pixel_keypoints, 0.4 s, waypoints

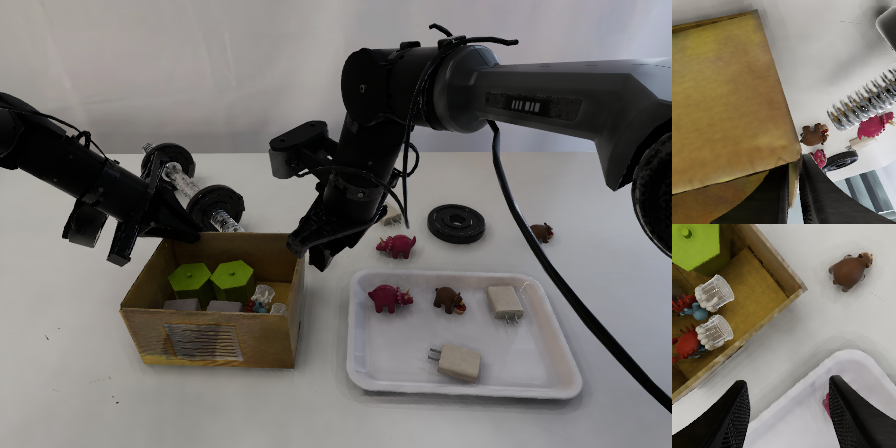R -3 27 532, -20 64 74, 65 -48 59, 46. L -195 10 592, 67 48 57, 5 -80 60, 6. Camera 457, -1 -80 -60

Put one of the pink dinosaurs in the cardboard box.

R589432569548576524552518548 L267440500356502498352521503
